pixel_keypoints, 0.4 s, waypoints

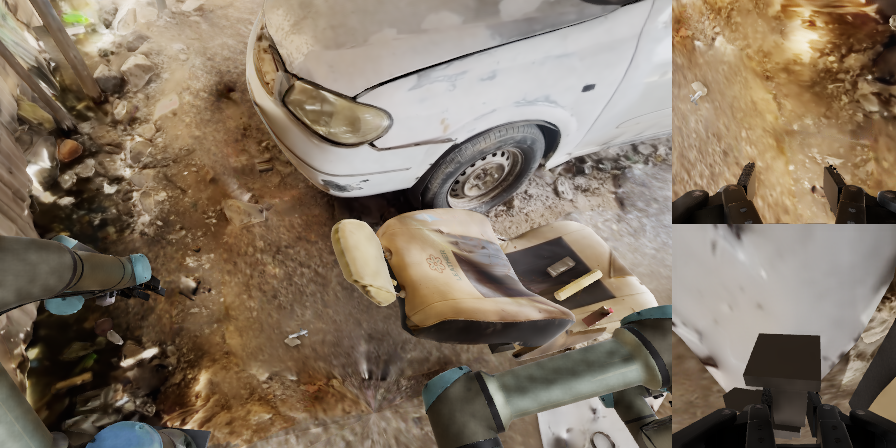R 969 487 1162, 45 33 83, -35 -79 50, 29. L -571 221 1128, 40 52 76, -91 32 26, 58. Camera 1171, 0 -63 -78

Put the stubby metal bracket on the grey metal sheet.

R788754542786756541781747530 L287582500311609499328601501
